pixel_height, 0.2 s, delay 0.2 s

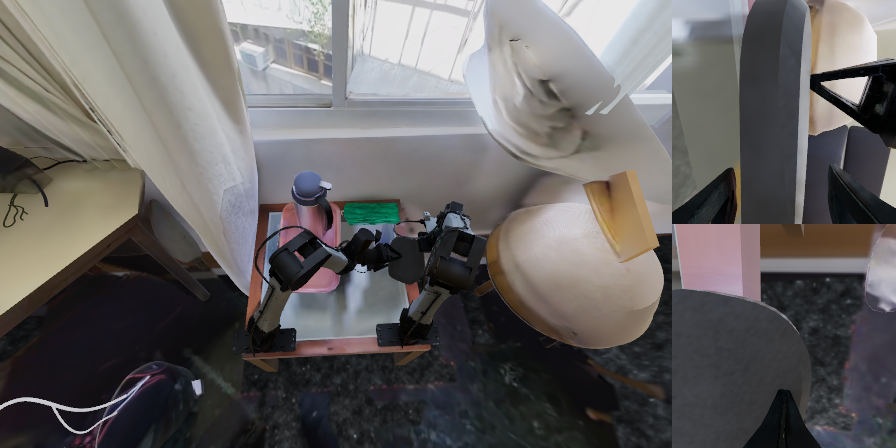R 321 953 503, -20 97 17, 98 19 7, 0. L 209 946 458, 88 45 14, 45 -89 3, 56. Camera 984, 0 84 54, 100 0 0

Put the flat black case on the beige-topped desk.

R422249030499500501500 L398259032501500492497
